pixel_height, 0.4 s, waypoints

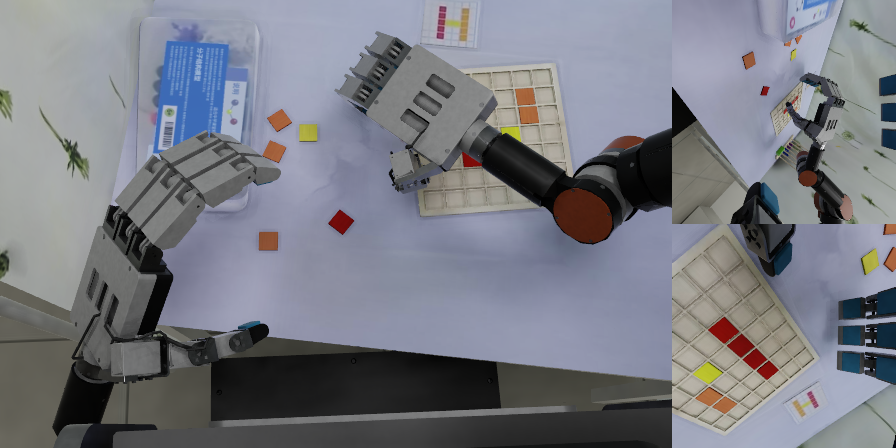R 87 859 372, 23 96 15, 30 7 -95, 76, tips -102 -52 143, -122 -144 145, -95 -162 142, -67 -178 139. L -96 722 152, 76 62 19, -4 -26 97, 141, tips -105 37 147, -155 202 129, -125 219 128, -94 233 128. Camera 907, 0 96 28, 100 0 0

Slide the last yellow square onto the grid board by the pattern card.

R348145050494495502504t500500500i500501500m500501500r500500500 L246279185500500500501t500500500i500500500m500499500r500500500
